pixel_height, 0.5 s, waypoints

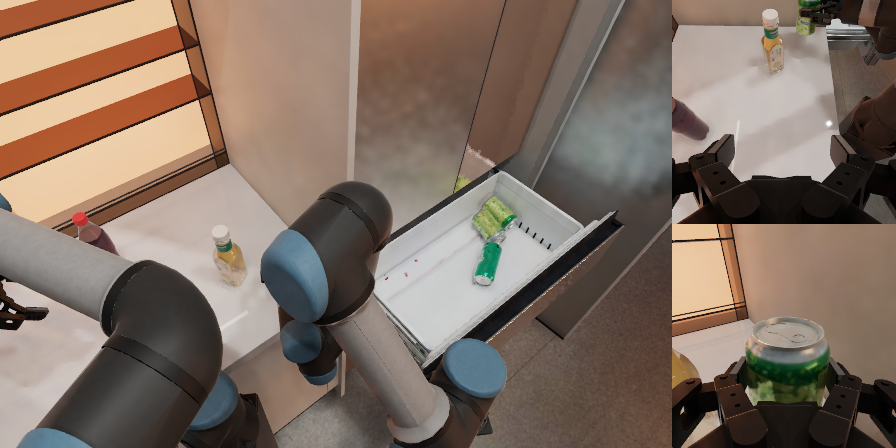R -116 889 639, -17 25 95, 98 7 16, 64. L -532 703 409, 49 79 38, 62 0 -79, 85. Camera 1312, 0 78 63, 100 0 0

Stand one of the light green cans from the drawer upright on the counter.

R286255363515495495481 L035295609
